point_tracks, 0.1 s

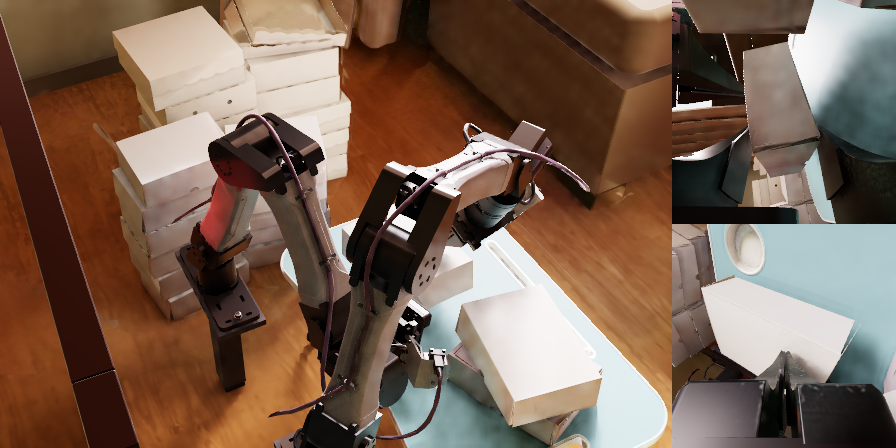R 175 25 1364, -15 31 94, 55 81 -18, 0. L 113 115 1340, 74 -29 61, -13 82 56, 63. Camera 1341, 0 -72 -69
0: (470.1, 215.4, 1.252)
1: (443.7, 234.4, 1.366)
2: (451.1, 244.8, 1.363)
10: (352.5, 327.3, 1.267)
11: (404.5, 319.3, 1.363)
12: (414.0, 277.6, 1.317)

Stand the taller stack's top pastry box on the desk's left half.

0: (458.9, 217.2, 1.268)
1: (438.4, 231.4, 1.385)
2: (445.6, 241.7, 1.382)
10: (348.9, 330.9, 1.282)
11: (398.5, 323.5, 1.379)
12: (410.4, 285.5, 1.336)
